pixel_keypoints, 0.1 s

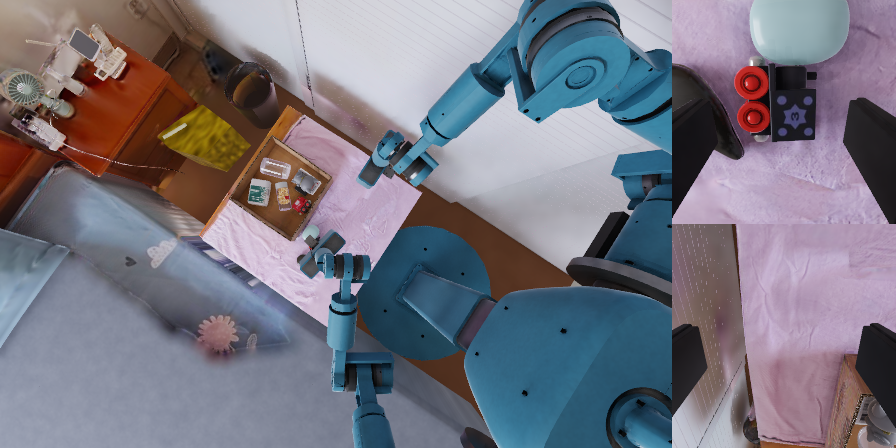R 110 -166 902, 0 -4 100, -55 83 3, 72. L -55 74 984, -13 -7 99, 69 -73 4, 61. Camera 1052, 0 -5 -100

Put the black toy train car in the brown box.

R543406500546397500528435500 L486544502492523502476547502
